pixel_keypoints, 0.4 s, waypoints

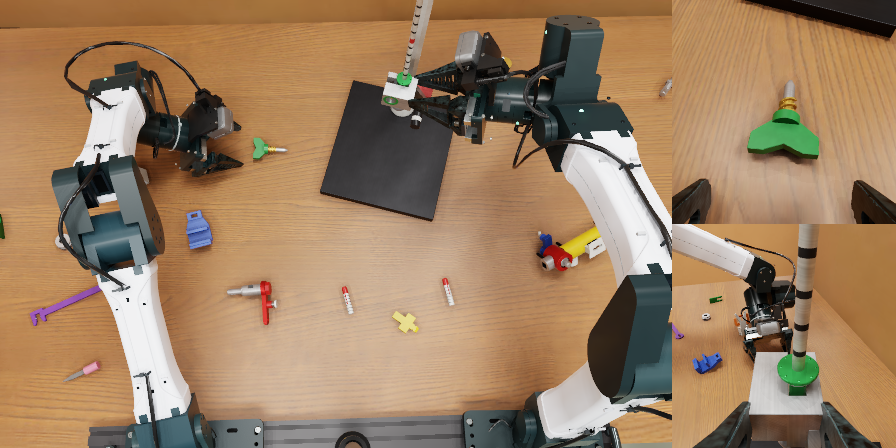R 109 -171 740, -94 -16 30, 25 -92 29, 35. L -176 -136 996, 80 11 59, 11 94 -32, 69. Camera 928, 0 -32 -95

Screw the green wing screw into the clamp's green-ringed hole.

R676319501579318505582298492 L339363499406421495405348498
